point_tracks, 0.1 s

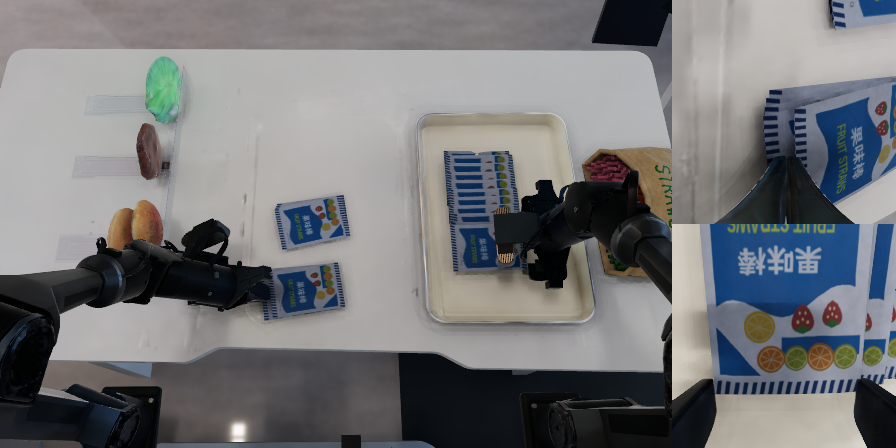R 293 31 859, -4 25 97, -1 -97 25, 72. L -114 104 861, 59 22 78, 80 -31 -51, 0. Camera 857, -1 -36 -93
0: (563.2, 225.2, 0.743)
1: (531.9, 274.5, 0.848)
2: (526.4, 215.5, 0.871)
10: (200.4, 281.2, 0.767)
11: (266.2, 290.5, 0.856)
12: (256.5, 293.8, 0.866)

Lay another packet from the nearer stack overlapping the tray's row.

0: (562.7, 230.7, 0.755)
1: (532.3, 278.2, 0.859)
2: (526.8, 223.6, 0.882)
10: (200.8, 282.3, 0.769)
11: (265.3, 293.0, 0.858)
12: (255.5, 296.1, 0.868)
